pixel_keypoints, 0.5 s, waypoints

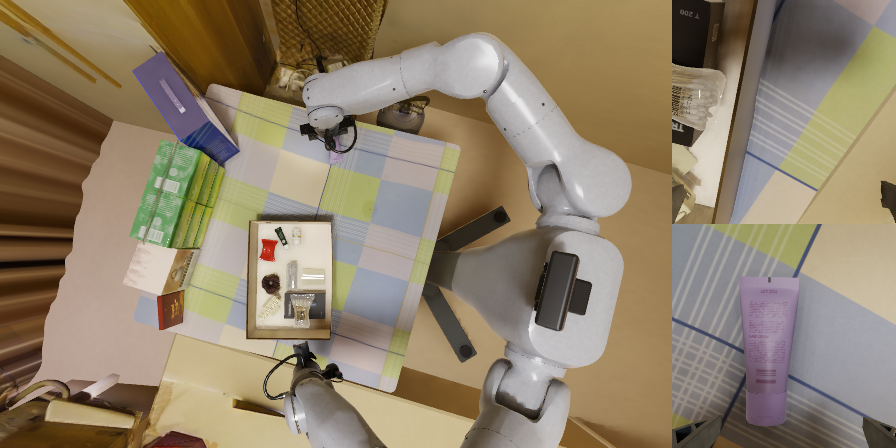R -24 -255 1018, 0 6 100, -98 18 -1, 53. L -87 359 920, -16 1 99, 23 97 2, 76. Camera 1134, 0 -7 -100

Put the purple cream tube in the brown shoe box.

R496333520510354517483360518 L470733500471732500463676500
